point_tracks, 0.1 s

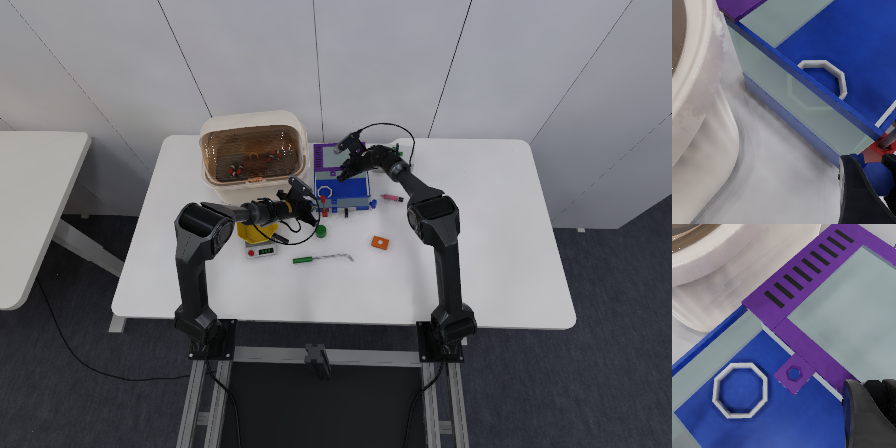R 33 -191 1177, -46 -3 89, 68 -66 33, 14. L -81 -60 1162, 50 -15 86, 73 60 -32, 16. Camera 1079, -2 -45 -89
0: (365.6, 161.3, 1.071)
1: (342.5, 168.8, 1.172)
2: (349.5, 162.6, 1.183)
10: (288.2, 209.6, 1.059)
11: (314.9, 208.7, 1.156)
12: (306.9, 202.2, 1.168)

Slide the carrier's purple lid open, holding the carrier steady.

0: (364.8, 161.8, 1.070)
1: (339.2, 171.3, 1.166)
2: (350.6, 160.9, 1.185)
10: (287.6, 209.0, 1.060)
11: (316.4, 209.7, 1.154)
12: (304.1, 199.8, 1.172)
